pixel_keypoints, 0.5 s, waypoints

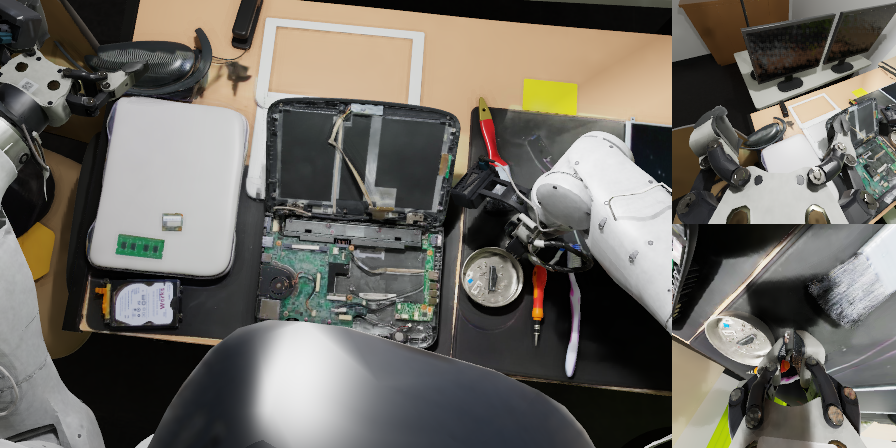R 271 30 1027, -11 33 94, 64 -70 32, 10. L -259 -207 735, 48 -77 43, 87 49 -10, 120. Camera 1024, 0 -21 -98

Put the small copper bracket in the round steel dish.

R711488490676536493683522490
